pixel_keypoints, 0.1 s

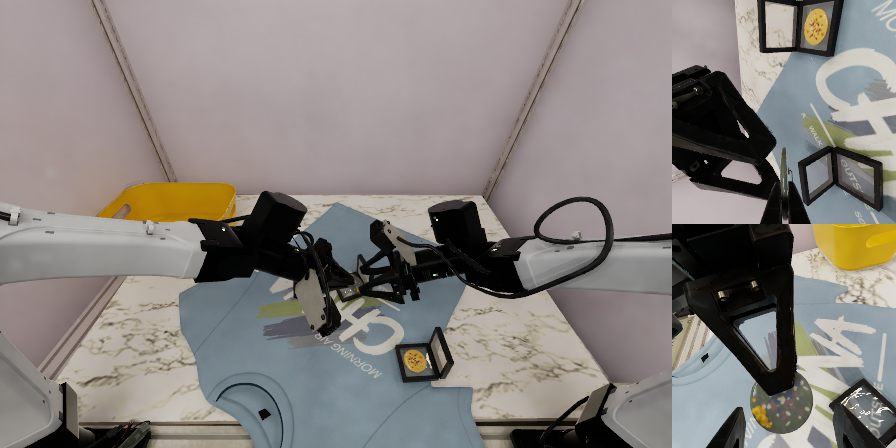R 59 105 513, -93 27 27, 11 -49 86, 56. L 21 108 507, 82 36 45, -55 69 47, 4. Camera 561, 1 -77 -64

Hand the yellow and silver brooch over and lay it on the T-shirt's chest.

R612558454545599458545556473 L454574487507605491513597497
